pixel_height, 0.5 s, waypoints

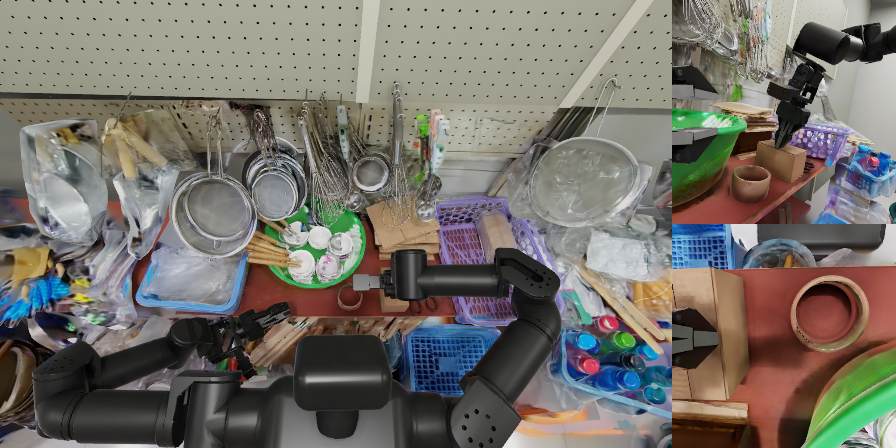R 183 1076 371, -1 97 24, -2 -24 97, 0. L -139 984 266, 89 3 46, 5 99 -16, 26. Camera 1172, 1 87 49, 100 -1 0

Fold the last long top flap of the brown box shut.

R391286129500500500528 L284310188500500500499
